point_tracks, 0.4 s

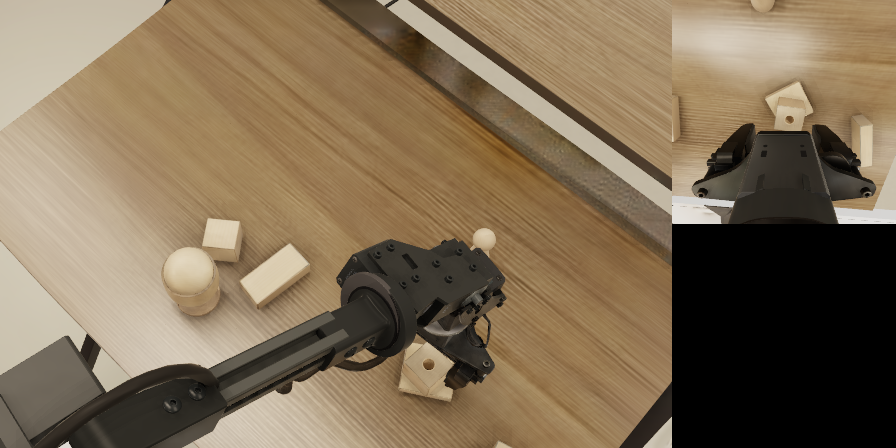R 73 99 697, -1 41 91, 77 58 -25, 51. Camera 748, 0 -43 -90
0: (446.4, 298.0, 0.587)
1: (392.2, 321.2, 0.705)
2: (463.1, 375.9, 0.688)

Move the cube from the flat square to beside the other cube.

0: (448.0, 301.4, 0.595)
1: (399.4, 322.3, 0.715)
2: (463.6, 383.0, 0.693)
